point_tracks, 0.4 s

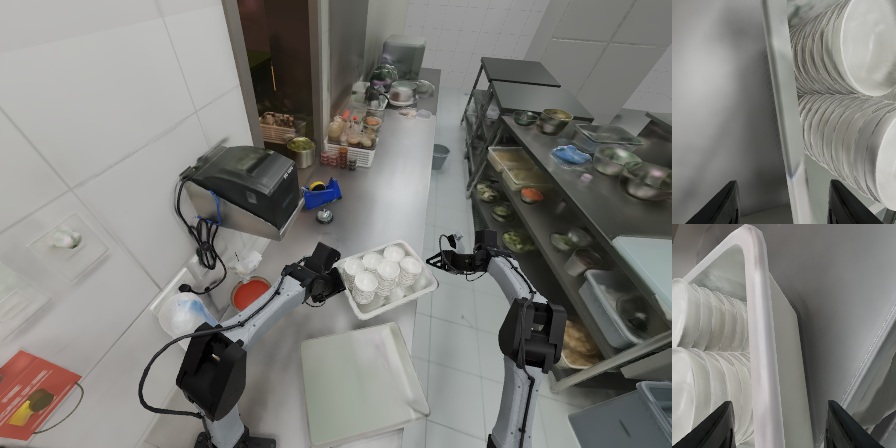R 348 138 957, -67 10 73, 72 30 62, 45. L -2 197 831, 34 30 89, 85 -49 -17, 44. Camera 892, 2 -70 -71
0: (468.1, 262.8, 0.869)
1: (428.7, 260.6, 0.937)
2: (437.7, 264.5, 0.977)
10: (320.1, 283.7, 0.725)
11: (344.3, 282.9, 0.826)
12: (326.8, 292.2, 0.837)

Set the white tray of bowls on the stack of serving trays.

0: (465.1, 261.5, 0.884)
1: (425.9, 258.3, 0.941)
2: (433.1, 262.1, 0.986)
10: (320.8, 279.6, 0.748)
11: (344.0, 280.4, 0.849)
12: (327.5, 291.3, 0.855)
